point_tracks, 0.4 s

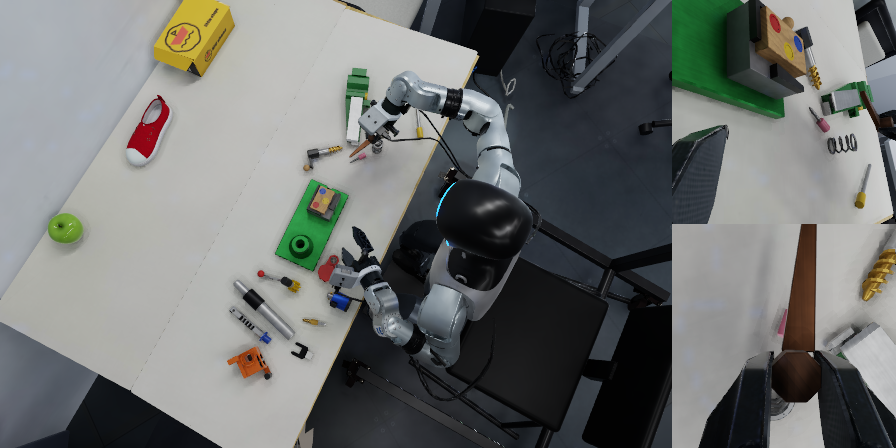R 91 -218 1151, -37 55 75, -71 -69 15, 17. L 33 41 1070, -41 -76 50, 27 -63 -73, 80. Camera 1159, 0 -24 -97
0: (393.7, 102.8, 1.061)
1: (377.0, 143.0, 1.148)
2: (366.4, 133.3, 1.153)
10: (372.9, 283.4, 1.010)
11: (356.4, 228.2, 1.034)
12: (344.0, 253.7, 1.107)

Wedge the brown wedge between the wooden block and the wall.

0: (374.3, 115.6, 1.070)
1: (362.5, 154.6, 1.158)
2: (355.8, 150.8, 1.160)
10: (372.9, 283.4, 1.010)
11: (356.5, 228.2, 1.034)
12: (344.0, 253.6, 1.107)
